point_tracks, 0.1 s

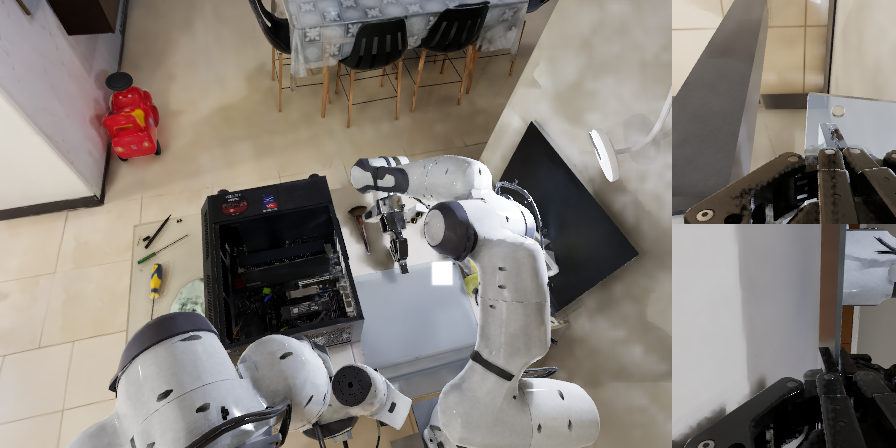R 199 134 1085, 20 95 -23, 6 -25 -97, 6. L 123 445 946, 28 46 84, -22 -82 52, 0. Camera 1041, 0 -53 -85
0: (394.5, 230.6, 1.113)
1: (402.9, 270.4, 1.098)
2: (405.1, 269.2, 1.073)
10: (375.4, 395.1, 0.845)
11: (383.2, 394.2, 0.951)
12: (385.5, 402.7, 0.941)

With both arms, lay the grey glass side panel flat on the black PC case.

0: (394.1, 230.6, 1.113)
1: (402.8, 270.3, 1.095)
2: (404.5, 269.4, 1.075)
10: (374.6, 395.5, 0.848)
11: (382.0, 394.9, 0.954)
12: (384.3, 403.2, 0.943)
